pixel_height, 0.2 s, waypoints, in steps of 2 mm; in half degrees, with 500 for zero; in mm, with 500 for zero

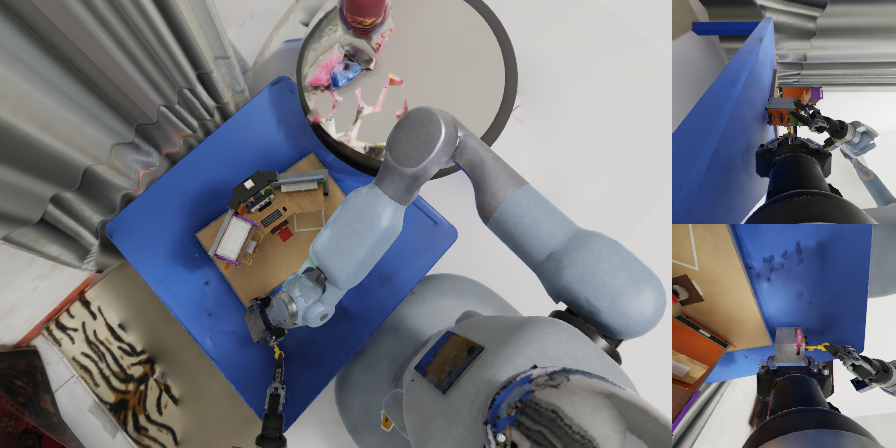R -179 1230 -44, -45 87 -20, 41 0 -91, 64. L -123 1242 -112, 10 0 100, 1 -100 -1, 5. Camera 1304, 0 99 15, 100 0 0

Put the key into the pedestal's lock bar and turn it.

R256326037500500500459 L280356032499500499495
